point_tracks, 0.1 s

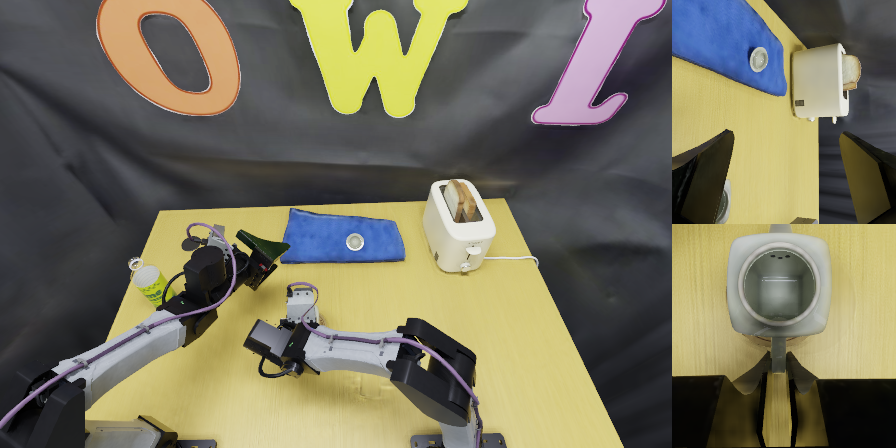R -74 281 848, 2 -7 100, 100 -6 -3, 10. L -140 77 823, 46 -49 74, 45 -59 -67, 86. Camera 885, -2 -65 -76
0: (299.5, 362.0, 0.728)
1: (299.7, 339.3, 0.848)
2: (311.8, 338.7, 0.847)
10: (243.3, 288.0, 0.734)
11: (284.6, 244.1, 0.788)
12: (269.6, 267.8, 0.859)

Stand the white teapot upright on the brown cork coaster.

0: (297.8, 361.8, 0.729)
1: (299.3, 338.3, 0.849)
2: (307.5, 338.0, 0.848)
10: (243.3, 288.1, 0.734)
11: (284.6, 244.0, 0.787)
12: (269.5, 267.9, 0.859)
